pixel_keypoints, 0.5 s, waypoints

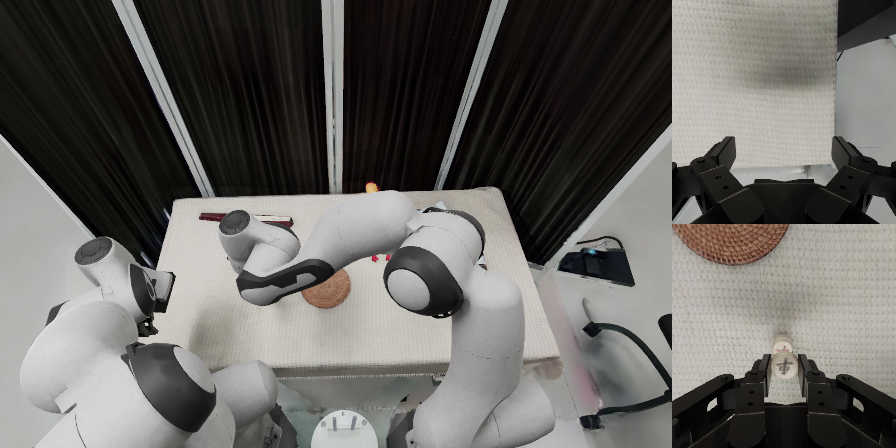R -216 181 1116, 1 56 83, -4 83 -56, 24. L -455 232 1014, 0 56 83, -4 83 -56, 85. Camera 1130, -1 -56 -83

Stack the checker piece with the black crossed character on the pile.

R416566507425590500423601512 L305606500318662502329608498
